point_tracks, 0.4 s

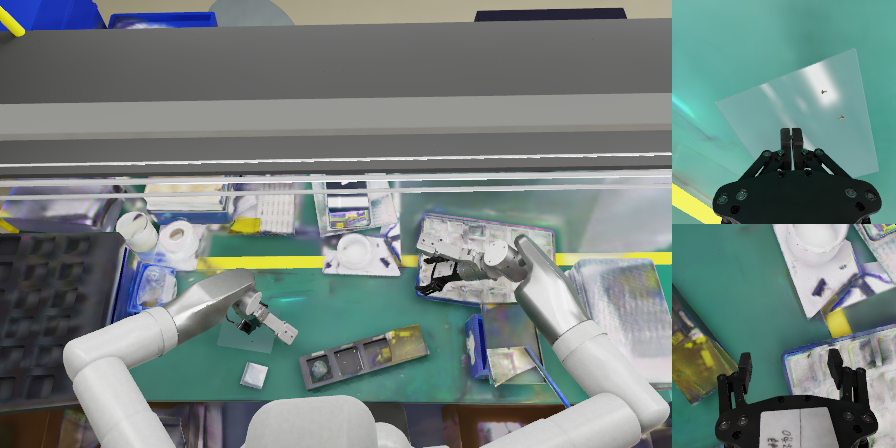R 222 125 1197, -52 18 83, 35 -85 40, 69. L -211 268 1306, 3 43 90, -51 78 -36, 2. Camera 1315, -2 -44 -90
0: (461.2, 269.4, 1.097)
1: (420.6, 290.7, 1.179)
2: (430.5, 258.8, 1.215)
10: (249.8, 310.8, 1.198)
11: (255.7, 326.3, 1.302)
12: (260.3, 319.4, 1.310)

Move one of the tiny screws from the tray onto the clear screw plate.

0: (461.2, 269.5, 1.097)
1: (420.6, 290.8, 1.179)
2: (430.5, 258.8, 1.215)
10: (248.9, 311.7, 1.210)
11: (253.6, 329.0, 1.312)
12: (260.7, 318.3, 1.324)
